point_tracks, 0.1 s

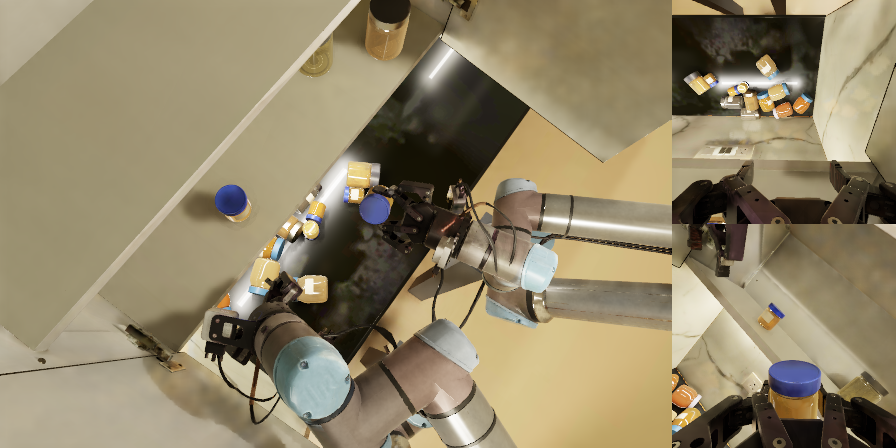R 72 -39 803, -88 -38 29, 21 -85 -48, 53. L -143 139 740, -40 -10 91, -61 77 -18, 88. Camera 1420, 0 -25 -97
0: (435.3, 227.7, 0.769)
1: (369.8, 219.7, 0.821)
2: (379.7, 185.8, 0.786)
10: (271.1, 326.7, 0.631)
11: (232.2, 329.8, 0.730)
12: (272.8, 279.7, 0.750)

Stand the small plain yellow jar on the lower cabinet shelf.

0: (432.5, 226.3, 0.767)
1: (369.8, 209.1, 0.810)
2: (374.4, 193.6, 0.794)
10: (271.0, 326.7, 0.631)
11: (232.2, 329.9, 0.730)
12: (272.7, 279.7, 0.750)
